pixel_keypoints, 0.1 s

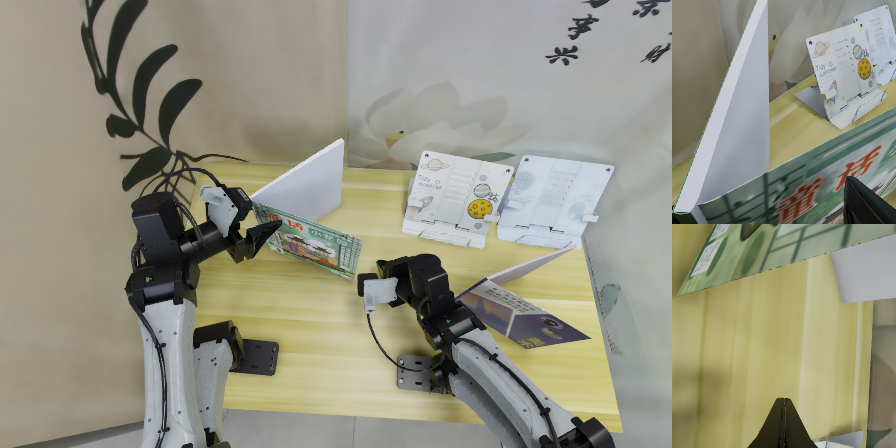R 102 91 833, -45 -35 82, -4 -91 -41, 0. L -129 -20 674, 74 -42 52, 63 70 -34, 61. Camera 863, 2 -39 -92

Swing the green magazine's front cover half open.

R579599495546565496546554496 L368527511442508511415461515
